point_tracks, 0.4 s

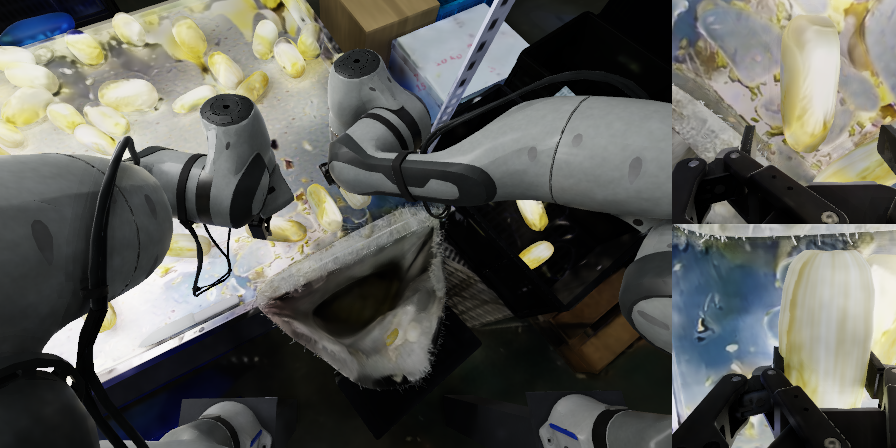R 32 -106 820, 0 38 92, -90 41 -17, 56. L -143 -19 769, 0 39 92, 14 -91 38, 88. Camera 830, 0 -38 -92
0: (351.4, 149.9, 0.709)
1: (363.5, 173.0, 0.826)
2: (335.1, 185.5, 0.814)
10: (261.1, 189.6, 0.658)
11: (276.8, 194.2, 0.790)
12: (266.7, 237.9, 0.748)

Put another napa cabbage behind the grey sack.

0: (350.2, 159.6, 0.745)
1: (354.8, 183.7, 0.858)
2: (342.1, 189.3, 0.853)
10: (264.7, 199.7, 0.712)
11: (278.9, 202.3, 0.843)
12: (269.5, 243.5, 0.802)
